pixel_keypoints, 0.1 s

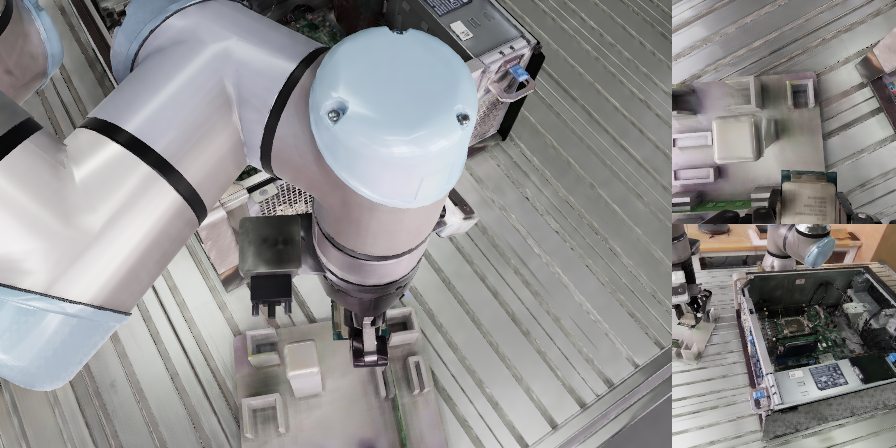R 22 84 523, 0 45 89, -6 -89 45, 45. Camera 614, 0 -45 -89

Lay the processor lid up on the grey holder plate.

R526594601523691589519620573
